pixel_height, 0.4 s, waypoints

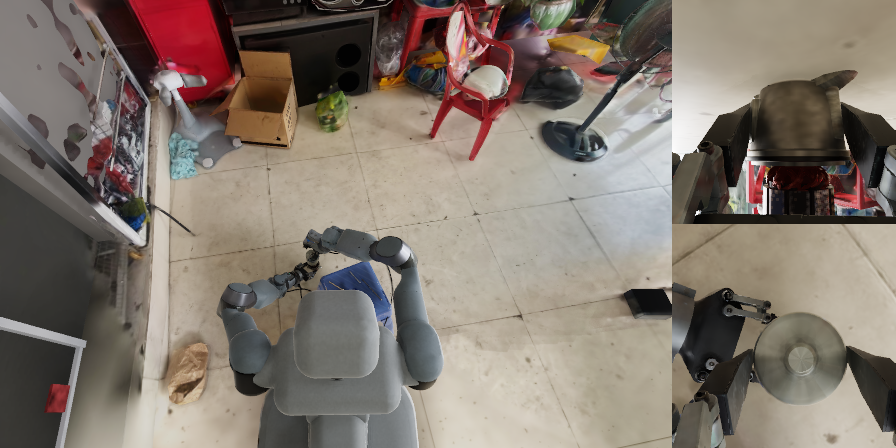R -137 1490 667, -37 92 16, 38 0 92, 62. L -137 1622 661, 53 60 60, -75 0 67, 53. Camera 1639, -1 87 49, 100 1 0

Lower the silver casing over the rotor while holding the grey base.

R312258127499501499459 L314267017500500500459
